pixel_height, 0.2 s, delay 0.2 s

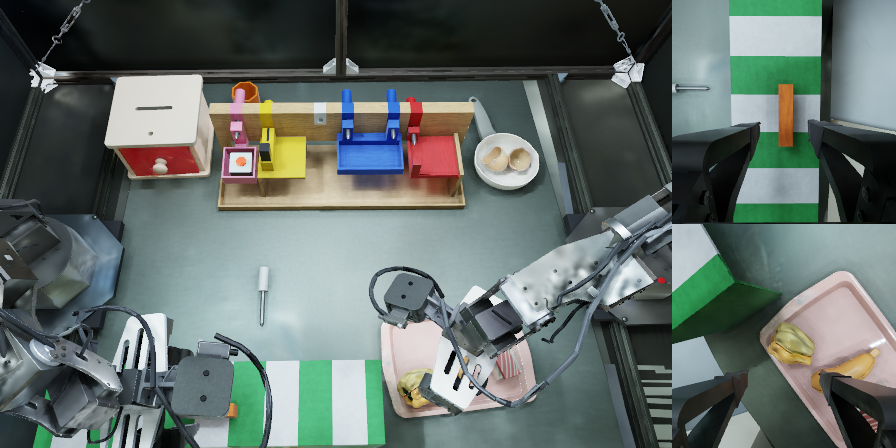R 141 662 107, -22 97 -14, 49 23 84, 60. L -157 578 61, 34 94 0, 2 -1 -100, 37. Camera 770, 0 90 44, 100 -1 0

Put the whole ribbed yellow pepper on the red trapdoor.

R435378081480590483501 L192405192500500500501
